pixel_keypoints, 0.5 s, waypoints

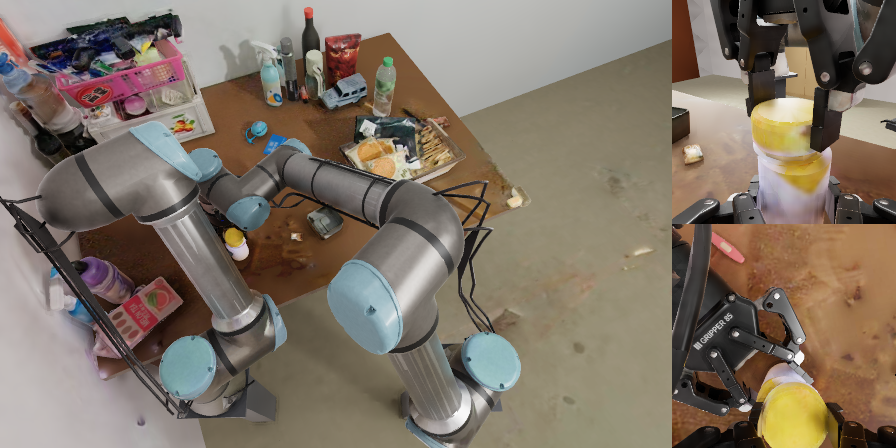R -271 33 1072, 0 50 87, 98 -18 10, 53. L -278 62 1127, 76 64 6, -57 71 -40, 52. Camera 1055, 0 -49 -87

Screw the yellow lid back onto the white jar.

R389486504394521506406519501 L369492500398539507405527493
